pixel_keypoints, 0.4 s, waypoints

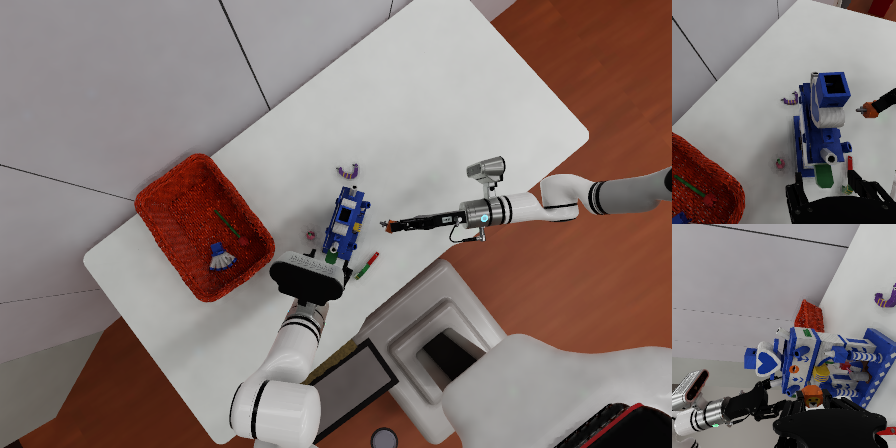R 123 5 681, -99 15 7, 6 -7 100, 25. L -15 74 652, 17 -40 90, 95 32 -4, 61. Camera 825, 0 -9 -100

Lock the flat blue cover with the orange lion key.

R605491494548508489546509474 L478606496513564497472542498
